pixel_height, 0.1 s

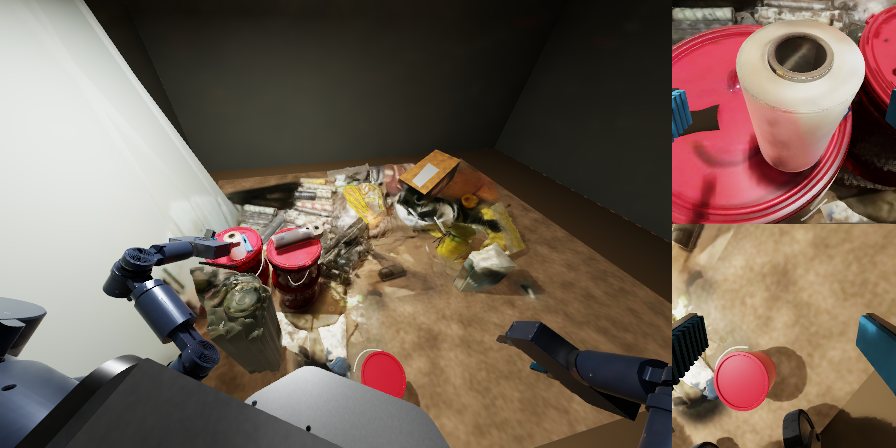R 434 563 178, 9 90 43, 72 24 -65, 74. L -411 592 560, 18 62 77, 98 -1 -22, 92. Base. Head 18 42. Camera 695, 0 66 75, 100 -1 0

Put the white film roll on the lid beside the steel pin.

R518353132500500500501 L230241088500500500500 B500500500 E499500
